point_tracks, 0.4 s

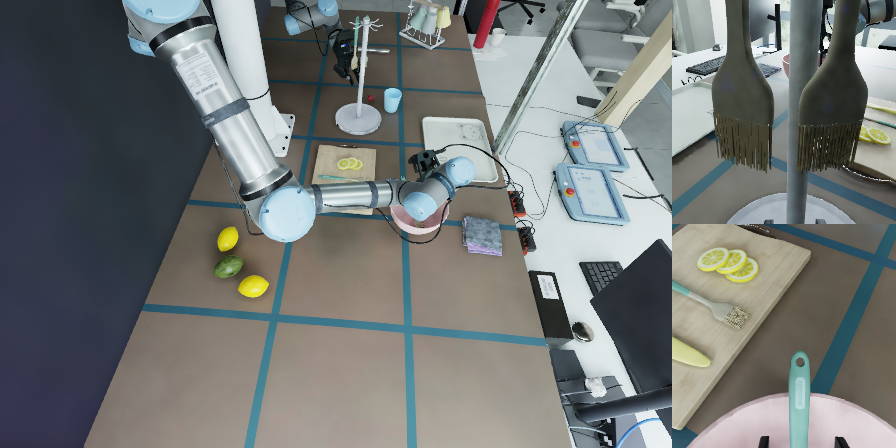R 258 -108 1178, -20 9 98, 93 -31 22, 48. L 83 -607 1458, 37 93 -7, -91 34 -25, 31. Camera 1005, 1 -57 -82
0: (427.1, 185.4, 1.061)
1: (402.3, 195.3, 1.170)
2: (419.7, 189.6, 1.185)
10: (345.0, 56.0, 1.466)
11: (350.0, 82.6, 1.452)
12: (360.8, 79.8, 1.464)

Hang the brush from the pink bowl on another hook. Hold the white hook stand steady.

0: (426.2, 185.9, 1.066)
1: (403.7, 195.1, 1.177)
2: (416.7, 190.7, 1.189)
10: (345.8, 59.8, 1.467)
11: (349.4, 86.2, 1.445)
12: (363.7, 82.4, 1.462)
